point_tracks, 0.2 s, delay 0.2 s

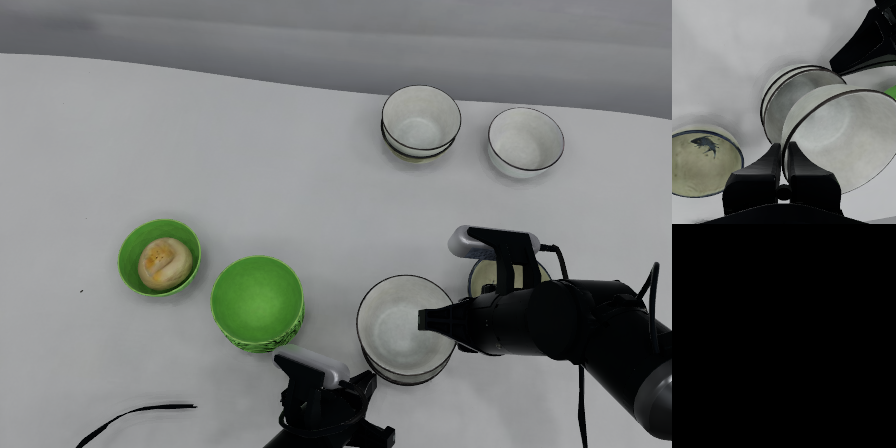R 137 115 612, -23 22 95, -97 -11 -21, 4. L 39 197 677, 56 -32 76, -83 -17 54, 0. Camera 751, 0 -41 -91
0: (516.5, 321.4, 0.499)
1: (468.3, 327.3, 0.615)
2: (448.3, 325.8, 0.610)
10: (309.4, 443.1, 0.585)
11: (360.6, 380.3, 0.682)
12: (374.4, 385.6, 0.671)

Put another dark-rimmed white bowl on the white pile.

0: (512.3, 327.2, 0.538)
1: (465.1, 333.3, 0.653)
2: (449.7, 332.1, 0.649)
10: (309.9, 441.9, 0.586)
11: (360.8, 379.5, 0.683)
12: (374.6, 384.8, 0.673)
